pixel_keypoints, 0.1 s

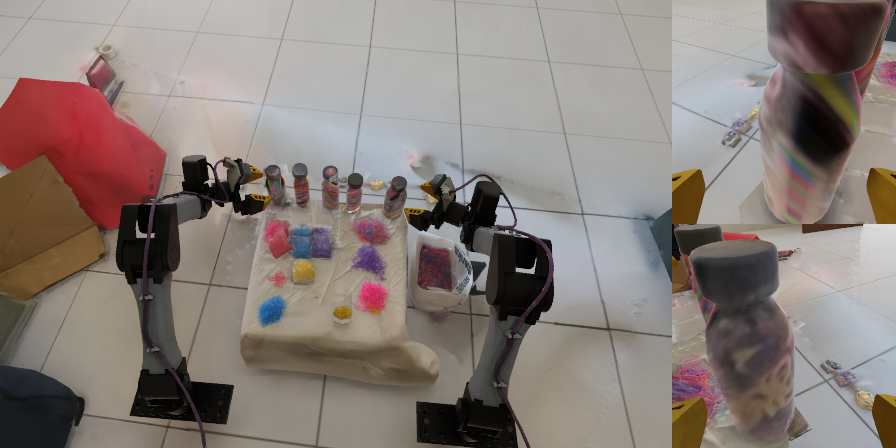R 211 -65 1071, -81 -37 46, 57 -70 43, 83. L -198 -101 1106, 91 -17 37, 35 80 -49, 78. Camera 971, 1 -50 -87

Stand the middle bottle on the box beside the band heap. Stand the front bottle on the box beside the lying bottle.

R641484465585478468608434466 L362449467414459470403414471
